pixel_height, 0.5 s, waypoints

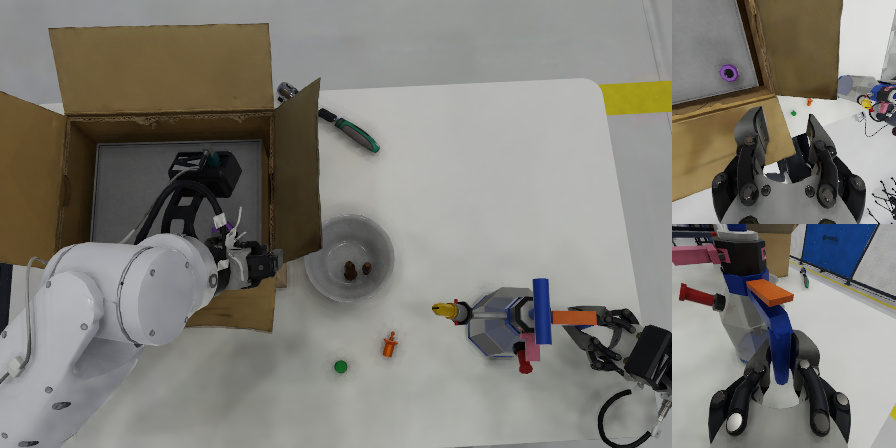R 332 873 85, -84 10 53, 53 -6 85, 17. L -93 708 140, 35 88 31, 94 -33 -10, 50. Camera 970, 0 97 25, 100 0 0

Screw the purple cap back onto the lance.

R570317097500500500483 L217228162469488540503
